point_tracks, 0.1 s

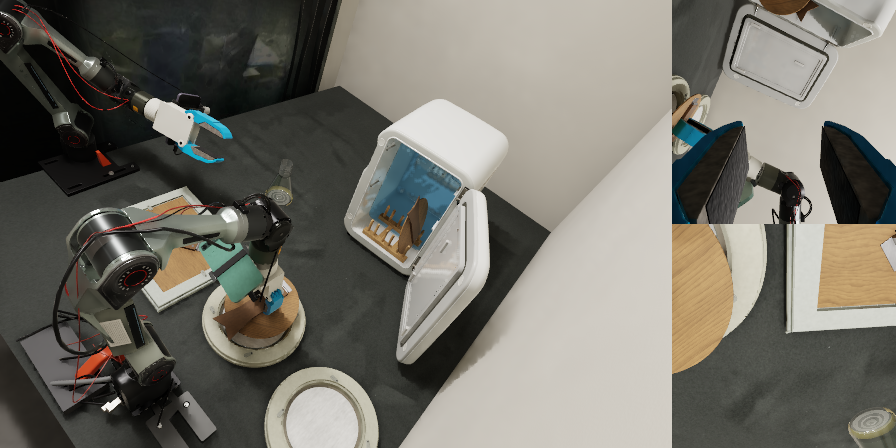R -165 172 920, -14 56 82, -64 -68 35, 38. L -284 -188 989, 86 49 -14, 43 -84 -33, 49. Camera 863, 27 -67 -69
0: (263.7, 275.8, 0.822)
1: (271.2, 308.9, 0.910)
2: (256.6, 290.1, 0.930)
10: (181.2, 125.3, 1.006)
11: (225.5, 134.6, 0.978)
12: (216.1, 160.1, 1.001)

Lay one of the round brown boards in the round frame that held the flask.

0: (262.0, 281.1, 0.828)
1: (264.4, 313.0, 0.914)
2: (254.2, 300.2, 0.928)
10: (181.6, 125.7, 1.007)
11: (225.8, 135.1, 0.979)
12: (216.2, 160.7, 1.002)
